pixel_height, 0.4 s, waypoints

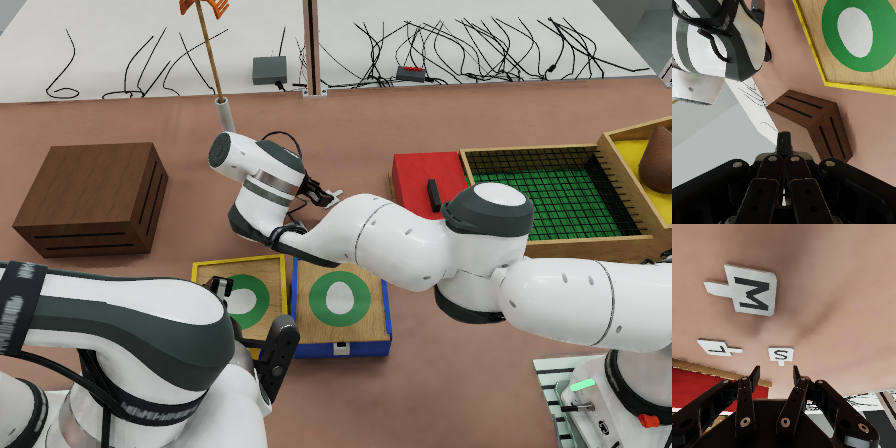R -37 820 716, 51 77 38, -61 2 79, 58. L -194 578 308, -30 49 82, -36 74 -57, 0. Camera 869, 0 80 60, 100 0 0

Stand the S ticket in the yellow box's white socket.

R324190050503500500501 L203281308502477460501
